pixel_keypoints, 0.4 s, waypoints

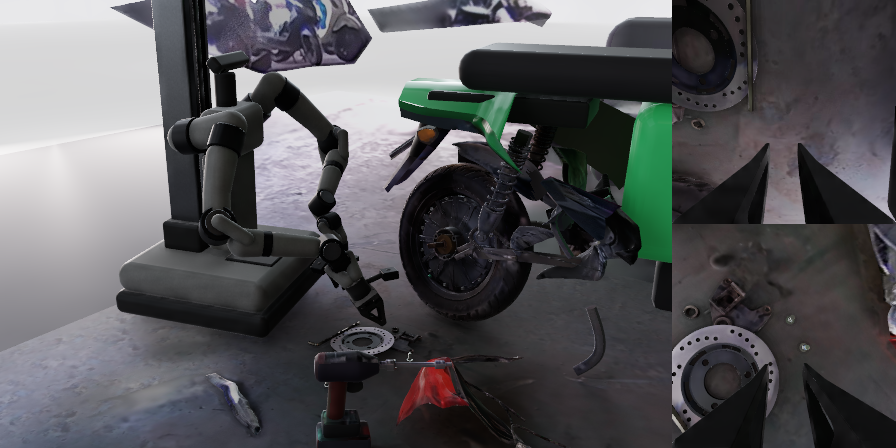R 117 251 1748, 55 78 31, 22 22 -95, 31. L 13 179 1952, 5 95 31, -80 -15 58, 25. Camera 956, 0 -94 -34

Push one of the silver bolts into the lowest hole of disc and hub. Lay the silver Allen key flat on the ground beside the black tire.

R539623518569662509570677505 L506572480504628479514632479
